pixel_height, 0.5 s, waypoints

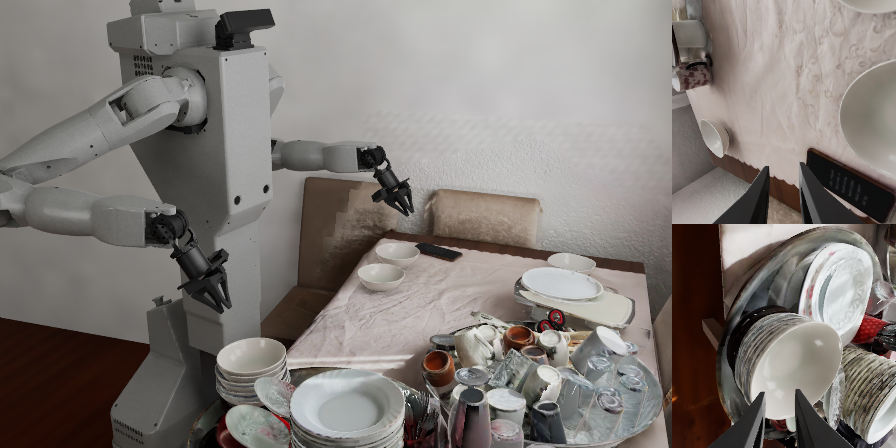R -246 698 1387, 54 83 -16, 80 -56 -22, 20. L 232 734 2127, 54 76 -36, -62 65 44, 20. Camera 935, 0 34 94, 100 0 0

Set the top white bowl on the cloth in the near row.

R212332197503512501500 L409211201500500500501
